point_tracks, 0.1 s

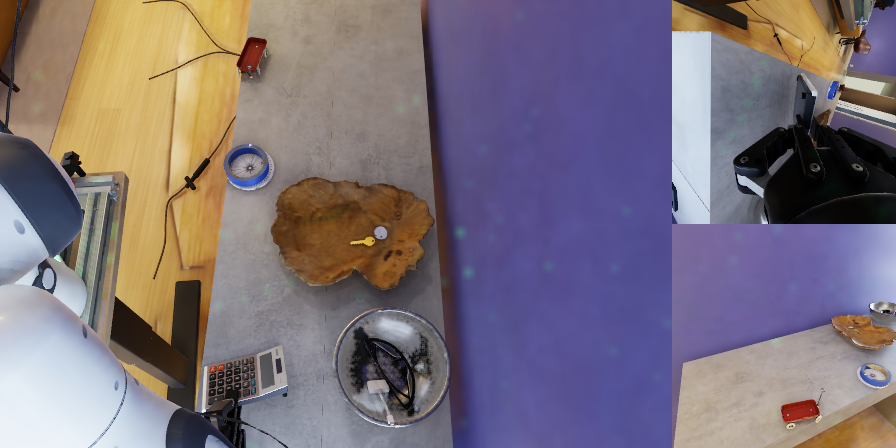R -166 287 827, -4 -48 87, -18 -86 -48, 16. Camera 937, 0 -45 -89
0: (221.5, 468.0, 0.722)
1: (236.3, 408.7, 0.836)
2: (230.2, 393.5, 0.819)

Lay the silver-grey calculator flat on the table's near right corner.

0: (228.2, 472.0, 0.731)
1: (241.8, 408.9, 0.840)
2: (238.1, 400.6, 0.830)
